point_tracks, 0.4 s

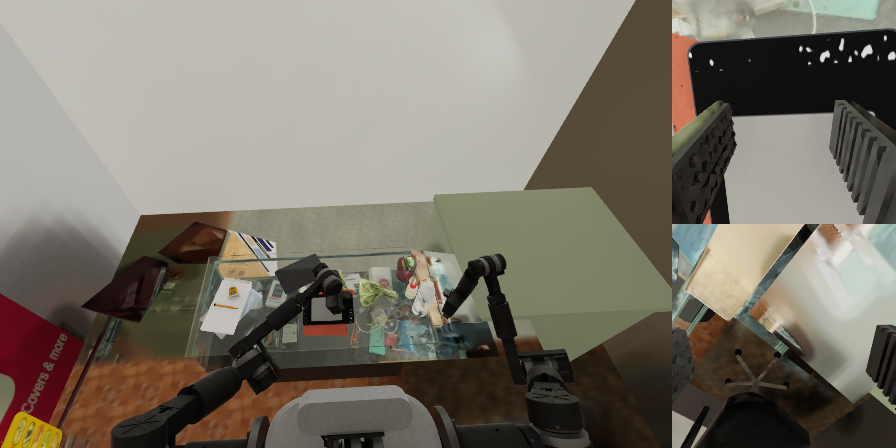R 446 322 1246, 2 64 77, 71 -55 44, 80. L 21 316 1311, 26 56 79, -1 81 -58, 43. Camera 1268, -2 -64 -77
0: (461.3, 293.2, 1.154)
1: (445.2, 317.0, 1.224)
2: (459.7, 299.7, 1.268)
10: (333.4, 290.4, 1.217)
11: (341.2, 310.0, 1.293)
12: (341.2, 295.0, 1.329)

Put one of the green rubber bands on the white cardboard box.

0: (461.3, 293.2, 1.154)
1: (445.2, 316.9, 1.224)
2: (459.8, 299.7, 1.268)
10: (357.8, 306.5, 1.183)
11: (365.7, 326.7, 1.254)
12: (364.1, 311.1, 1.294)
